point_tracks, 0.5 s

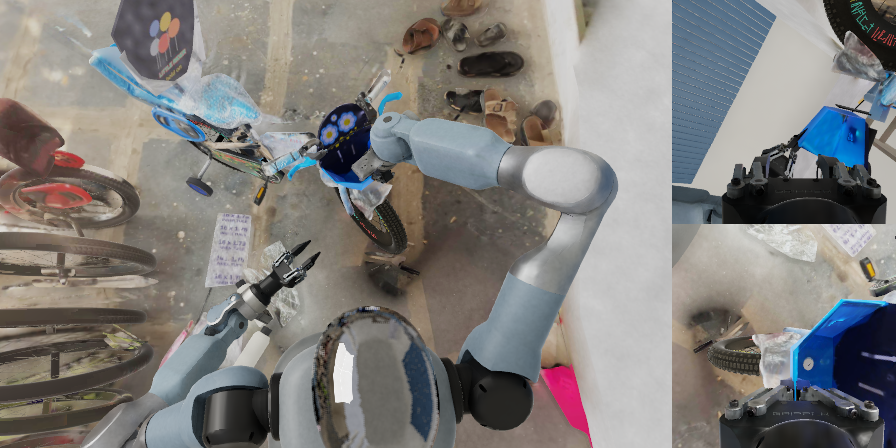R 99 -128 1156, -6 16 98, -62 -78 9, 3. L -62 66 1125, 75 -66 6, -50 -51 70, 54. Camera 1659, -2 -32 -95
0: (379.4, 164.0, 1.037)
1: (374.9, 180.5, 1.155)
2: (369.6, 174.0, 1.157)
10: (278.6, 278.6, 1.118)
11: (306.4, 241.2, 1.151)
12: (319.3, 256.5, 1.099)

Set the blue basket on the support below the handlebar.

0: (380.8, 162.4, 1.020)
1: (381.7, 186.4, 1.134)
2: (365.5, 166.6, 1.141)
10: (278.6, 278.6, 1.118)
11: (306.4, 241.1, 1.151)
12: (319.5, 256.6, 1.099)
